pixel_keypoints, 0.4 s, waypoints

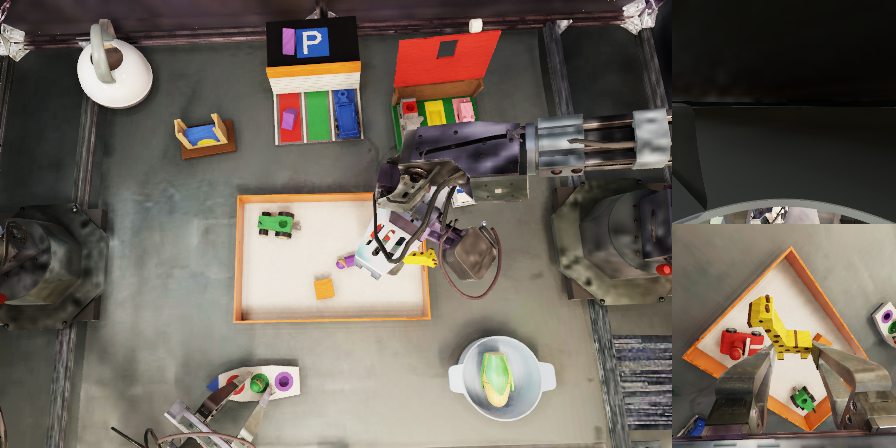R 78 46 608, 1 51 86, -60 69 -40, 36. L -122 247 656, 60 -68 42, -79 -60 15, 31. Camera 725, -2 -22 -98

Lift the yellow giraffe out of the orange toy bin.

R605437584617525524593547538 L363847500407724500434759499
